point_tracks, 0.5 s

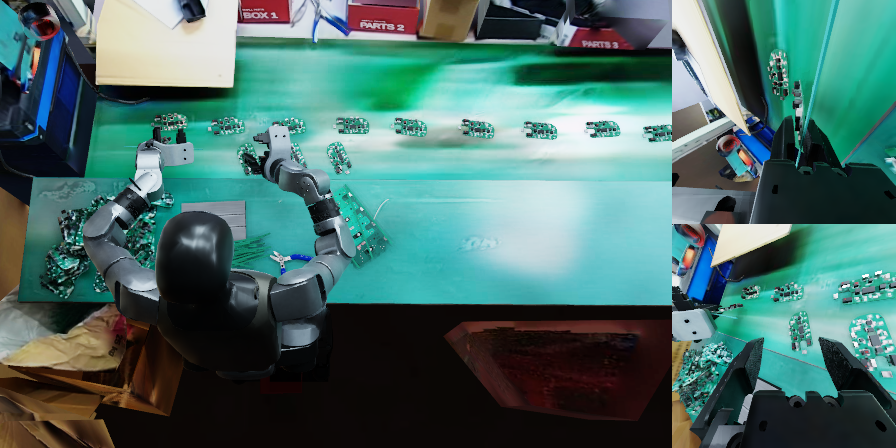R -181 -156 1392, -54 -36 77, 84 -10 54, 60. L -421 -188 1431, -19 -37 91, -3 93 38, 7. Camera 1360, 0 -30 -95
0: (281.7, 171.1, 1.300)
1: (241.2, 156.7, 1.370)
2: (272.9, 155.4, 1.413)
10: (153.1, 158.2, 1.322)
11: (157.9, 149.8, 1.436)
12: (157.0, 138.7, 1.426)

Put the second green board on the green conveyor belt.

0: (282.5, 171.0, 1.299)
1: (241.3, 156.6, 1.368)
2: (273.4, 155.7, 1.413)
10: (153.4, 158.1, 1.324)
11: (157.9, 148.0, 1.436)
12: (157.1, 139.8, 1.429)
